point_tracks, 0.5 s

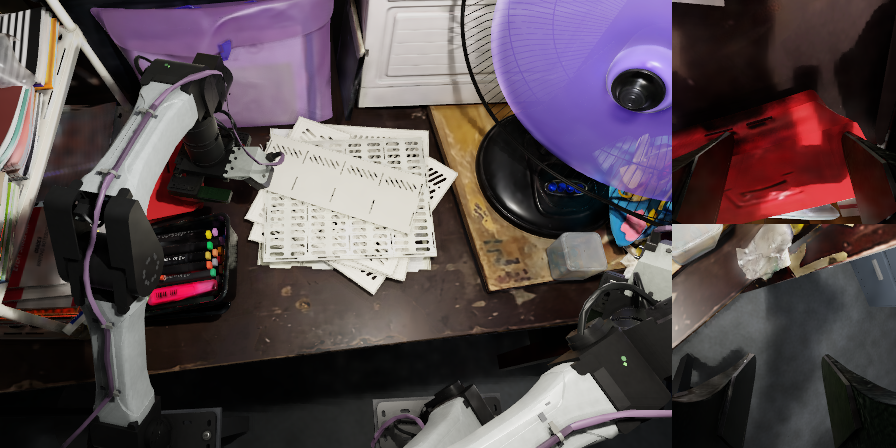R 403 150 616, 63 -10 77, 76 30 -58, 54. L -247 -79 830, -2 47 88, -19 87 -46, 87. Camera 821, 0 -37 -93
0: (622.0, 365.0, 0.523)
1: (604.7, 323.4, 0.637)
2: (667.4, 347.9, 0.595)
10: (181.7, 138.5, 0.724)
11: (190.2, 205.2, 0.806)
12: (209.3, 156.8, 0.855)

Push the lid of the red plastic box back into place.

0: (622.0, 365.1, 0.523)
1: (604.5, 323.2, 0.638)
2: (667.4, 347.9, 0.595)
10: (178.2, 132.7, 0.708)
11: (187.3, 201.3, 0.789)
12: (206.5, 151.9, 0.839)
